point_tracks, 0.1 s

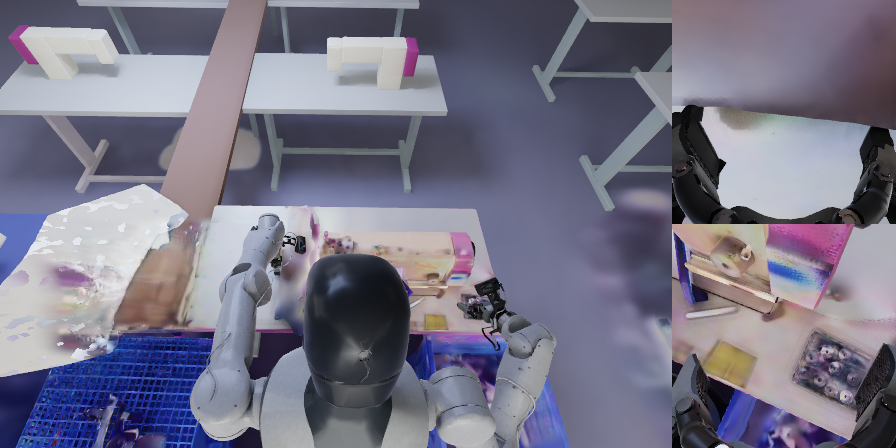R 460 245 1176, -31 -32 89, 93 -31 21, 121. L -235 147 1415, -2 51 86, 9 86 -51, 113. Camera 1271, 1 -55 -83
0: (499.3, 316.9, 1.069)
1: (455.3, 304.5, 1.161)
2: (490.6, 289.6, 1.191)
10: (273.7, 246.8, 1.312)
11: (277.9, 275.6, 1.382)
12: (277.6, 245.7, 1.449)

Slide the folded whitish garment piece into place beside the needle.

10: (275.5, 246.7, 1.312)
11: (279.5, 275.6, 1.382)
12: (279.1, 245.6, 1.449)
